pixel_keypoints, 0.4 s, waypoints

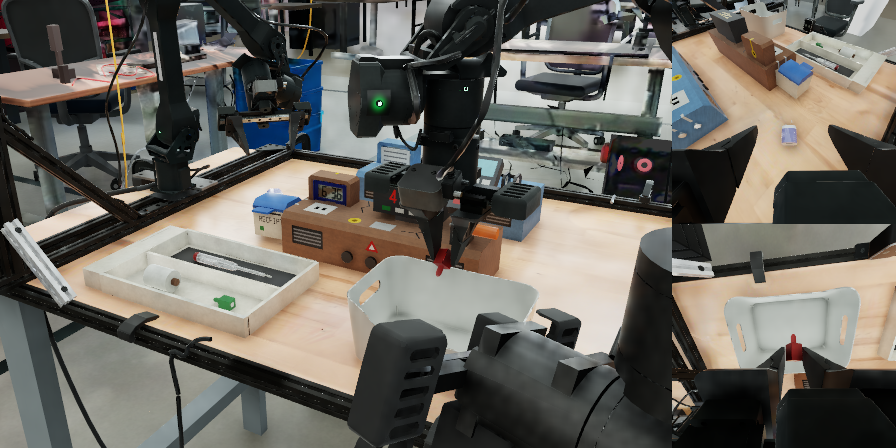R 120 30 687, 1 93 38, -83 -20 52, 17. L -124 -144 1183, 20 88 -43, -97 11 -24, 79. Camera 426, -1 -92 -38

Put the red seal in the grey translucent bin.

R613442525613596530597589517 L425313500407390499461384501
